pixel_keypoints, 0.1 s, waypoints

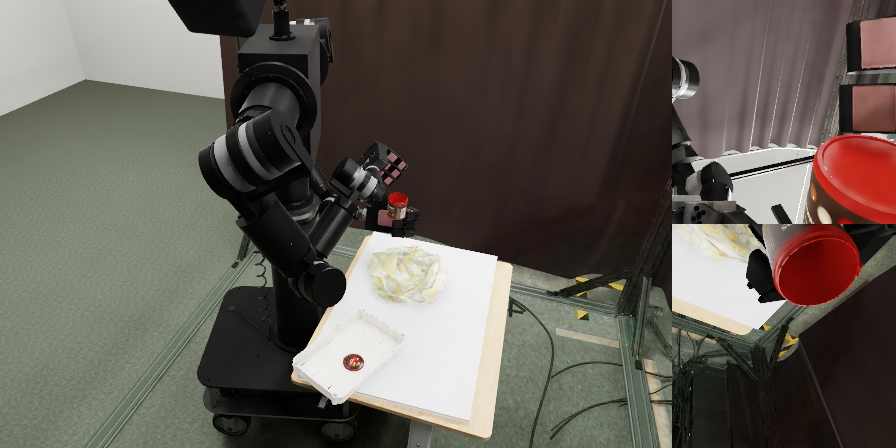R 164 -113 1680, -21 46 87, 69 -56 46, 78, tips -30 90 162, -10 172 196, -13 195 171, -11 215 142. L 197 -48 1744, 41 -65 -63, -52 -74 42, 41, tips -28 -97 157, -11 -163 173, -39 -155 128, -37 -173 101. Base. Camera 1244, 0 -83 -56

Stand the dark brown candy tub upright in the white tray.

R561413510541454510558433508t501501499i501501501m500500500r500500500 L541513500553470499562487501t501500501i500499501m499501499r500501499 B500500503
